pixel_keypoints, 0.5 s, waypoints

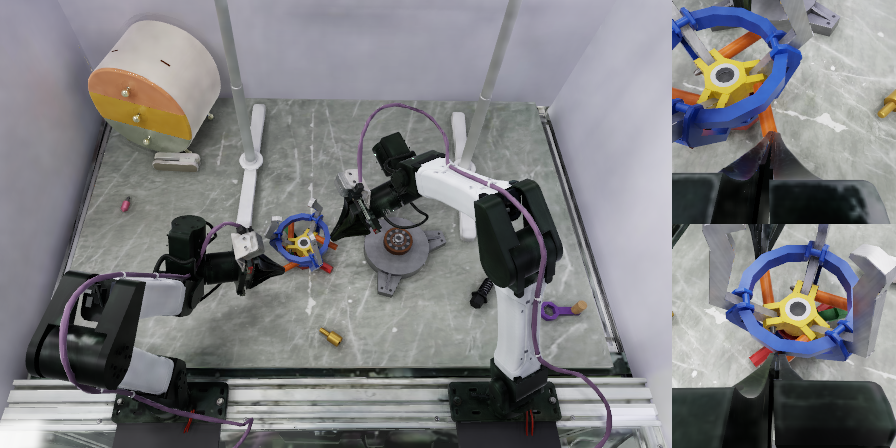R -1 21 982, -88 46 10, -37 -81 47, 0. L -114 89 970, 92 -9 38, 28 82 -49, 0. Camera 954, 4 -51 -86

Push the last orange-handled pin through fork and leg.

R555472498504520498501507498 L381578499443573499441560499
